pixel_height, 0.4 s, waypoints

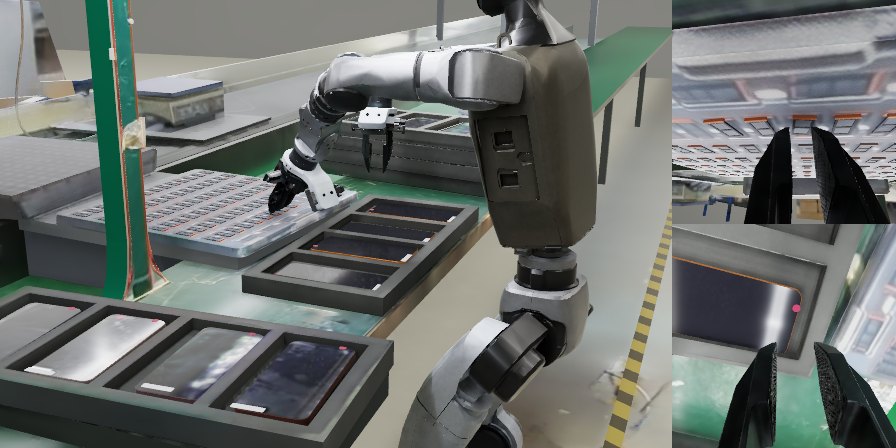R 76 349 1504, -4 99 -13, -98 -1 19, 22. L -104 400 1402, -45 83 34, -60 1 -80, 12. Camera 451, 0 29 96, 100 0 0

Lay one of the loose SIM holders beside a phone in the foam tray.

R359173092522460498500 L279204063498500499495
